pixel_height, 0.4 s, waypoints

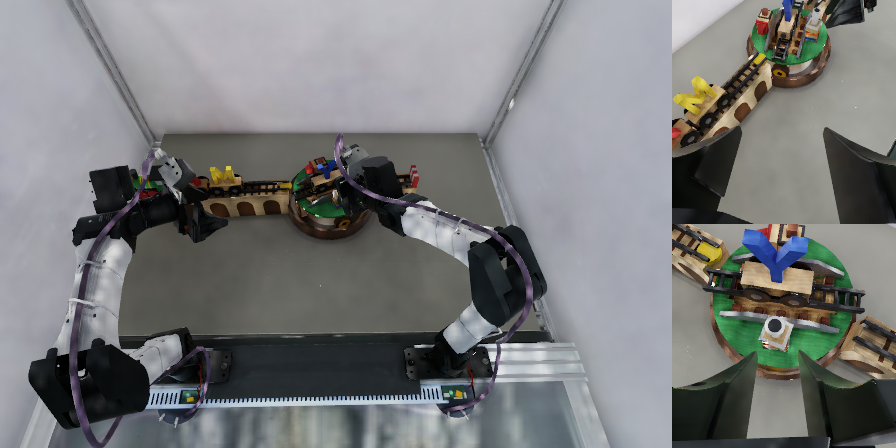R 41 749 573, -48 52 71, 83 -1 56, 42. L -262 649 461, 74 35 58, 62 -2 -78, 84. Camera 902, 1 84 54, 100 -2 0

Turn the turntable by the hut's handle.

R342186166506499503501 L212208253500500500501
